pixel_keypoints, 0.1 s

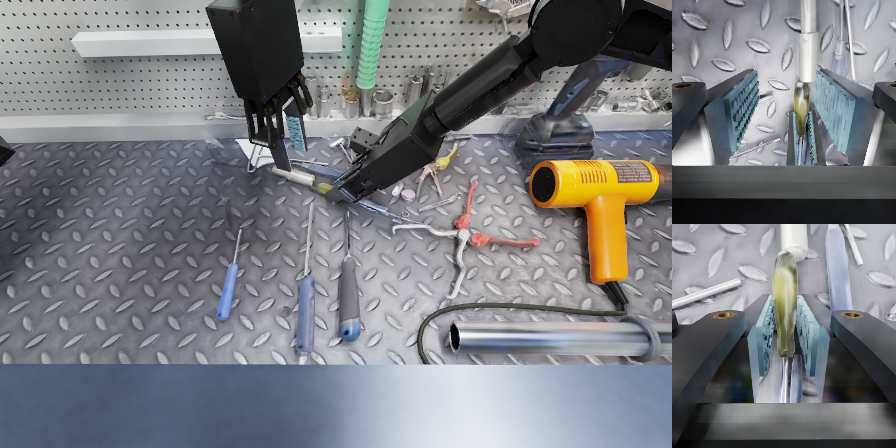R 5 -58 528, -52 28 81, 41 -75 52, 16. L -68 -108 481, 9 60 79, 45 -73 51, 38. Base. Head 0 55. Camera 422, -1 -57 -82

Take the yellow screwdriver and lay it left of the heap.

R549400500501455508505443492 L435277500466374502444412497 B500500500 E500500
